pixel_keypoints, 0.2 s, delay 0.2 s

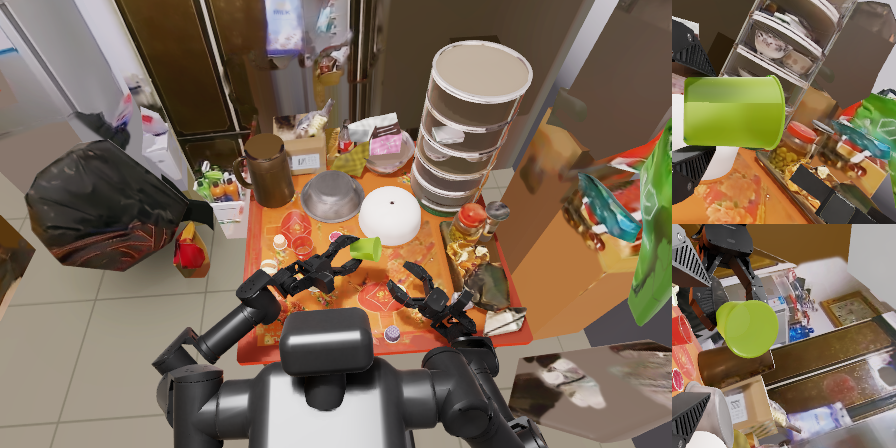R 178 142 1189, -74 -63 23, 59 -47 65, 94. L 67 73 1209, 78 -43 45, 23 87 43, 64. Camera 1224, -2 -57 -82

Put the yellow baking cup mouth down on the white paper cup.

R606633508564617554581588525 L488559512517548521521525508
